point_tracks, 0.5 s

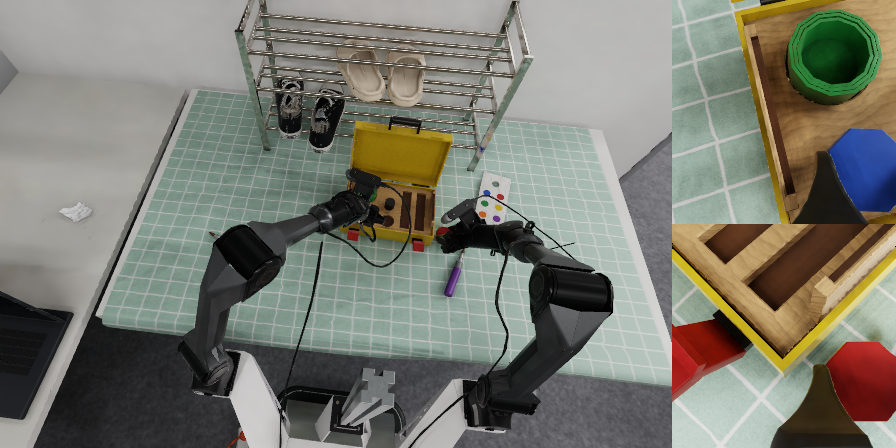R 295 28 1005, -37 0 93, 81 -50 32, 41. L 68 -34 992, 18 0 98, 91 39 -17, 42. Camera 910, 3 -50 -87
0: (478.4, 235.9, 0.893)
1: (438.0, 240.4, 0.995)
2: (454.3, 228.7, 1.015)
10: (355.8, 209.4, 0.874)
11: (372.3, 215.6, 0.987)
12: (350.9, 206.7, 0.997)

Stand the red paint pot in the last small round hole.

0: (483.7, 230.2, 0.855)
1: (447.1, 229.6, 0.964)
2: (452.7, 225.6, 0.970)
10: (356.0, 209.0, 0.875)
11: (375.0, 216.9, 0.987)
12: (348.3, 205.9, 1.000)
